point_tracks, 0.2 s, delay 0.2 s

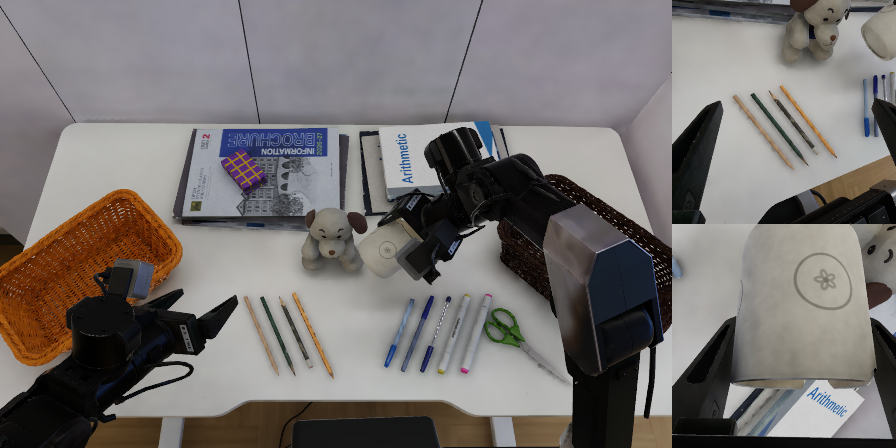R 103 25 817, -51 33 79, -69 -71 -15, 77. L -182 103 697, 44 -40 81, 88 2 -47, 97. Camera 873, 2 -49 -87
0: (453.1, 214.0, 0.722)
1: (421.0, 261.2, 0.824)
2: (380.4, 218.3, 0.810)
10: (135.0, 352.9, 0.600)
11: (235.7, 304.1, 0.670)
12: (170.0, 296.2, 0.724)

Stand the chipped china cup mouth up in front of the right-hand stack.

0: (454.5, 209.6, 0.751)
1: (448.1, 233.8, 0.870)
2: (408.9, 214.2, 0.866)
10: (94.7, 339.4, 0.602)
11: (195.3, 310.9, 0.698)
12: (122.6, 280.2, 0.722)
